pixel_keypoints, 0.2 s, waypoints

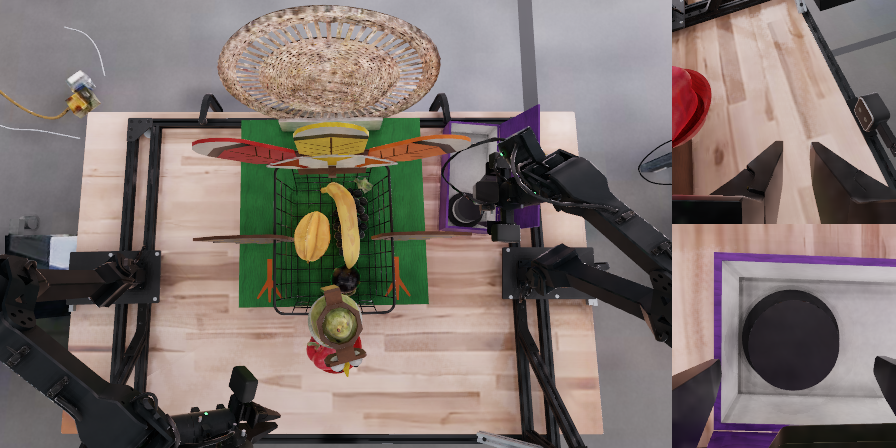R 321 -45 841, -24 12 96, 2 -99 13, 79. L -109 332 651, 75 18 63, -26 96 4, 13. Camera 920, 1 -13 -99

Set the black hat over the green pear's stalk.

R684453500646505500645434501 L368812502434807503438784504
